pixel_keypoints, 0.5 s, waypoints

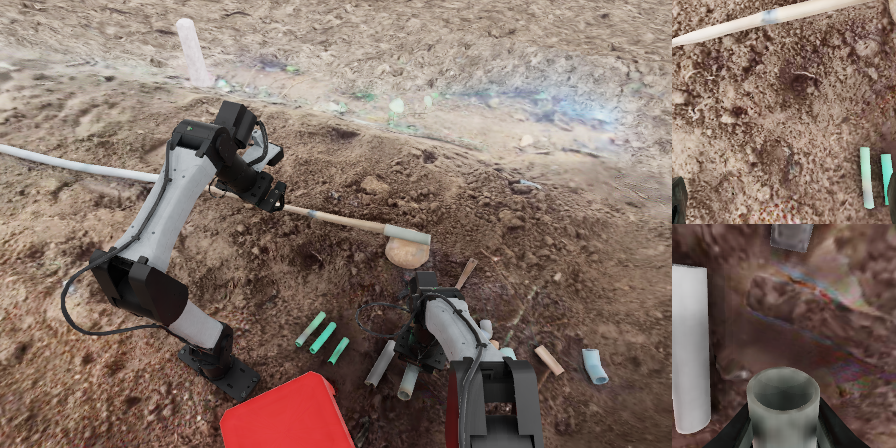R 172 309 839, -4 70 72, 91 33 -27, 27. L -162 -60 834, 23 30 93, 86 39 -34, 98. Camera 1254, 0 -66 -75

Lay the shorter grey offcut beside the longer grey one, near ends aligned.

R580682519563710520579725518 L401424500449475498404444501
